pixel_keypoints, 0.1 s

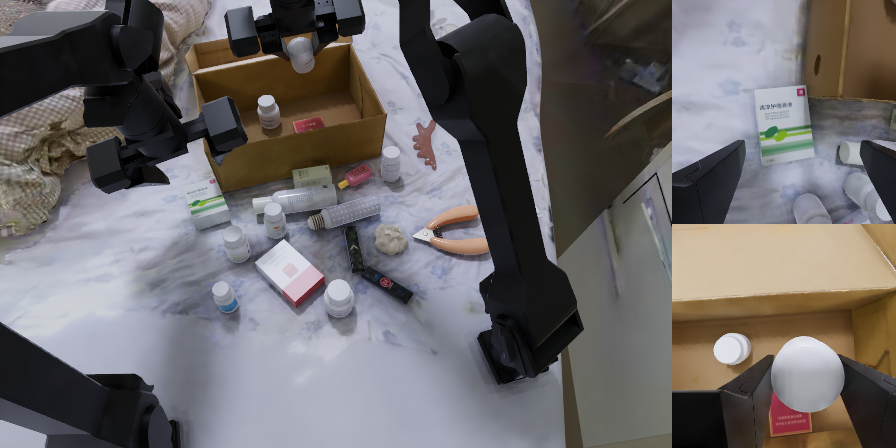R -56 -265 654, 0 18 98, 98 -21 4, 34. L -200 -75 584, 6 29 95, 93 -35 5, 72. Camera 552, 0 -53 -85

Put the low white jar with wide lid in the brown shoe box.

R455181529449263524480253522 L319363520390408518326447515
